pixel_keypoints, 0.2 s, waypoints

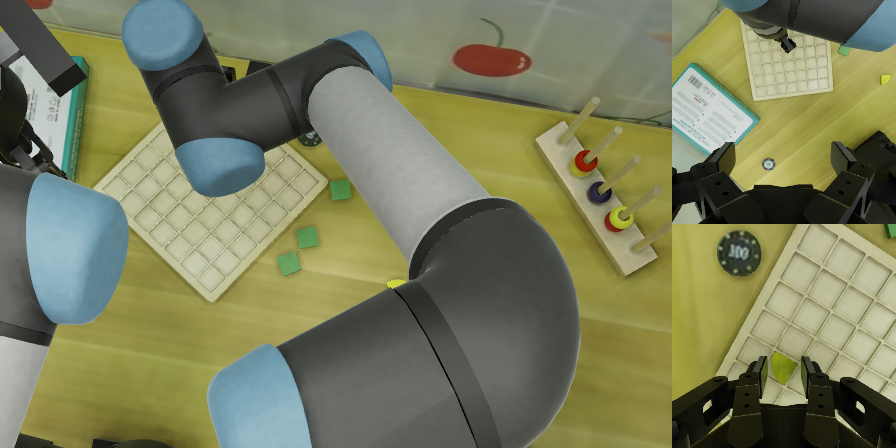R -145 -112 1038, 8 25 96, -23 95 -23, 31. L -271 -63 715, 2 23 97, 64 74 -19, 85. Camera 1012, 0 -23 -97

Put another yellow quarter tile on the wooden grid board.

R369315487397340489385401488 L144320500
